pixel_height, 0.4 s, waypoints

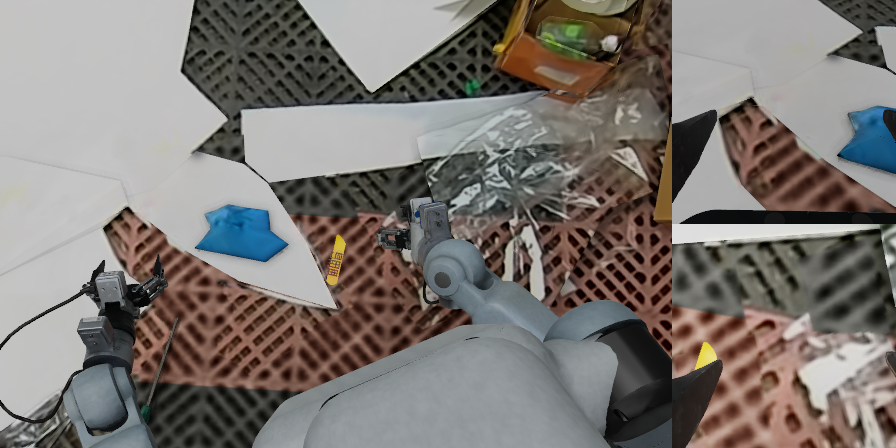R 142 1196 214, -15 90 40, 98 8 19, 101. L -386 1104 133, -10 60 80, 99 1 11, 101. Camera 1333, 0 98 18, 100 0 0

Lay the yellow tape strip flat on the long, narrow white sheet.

R348255075458534493500
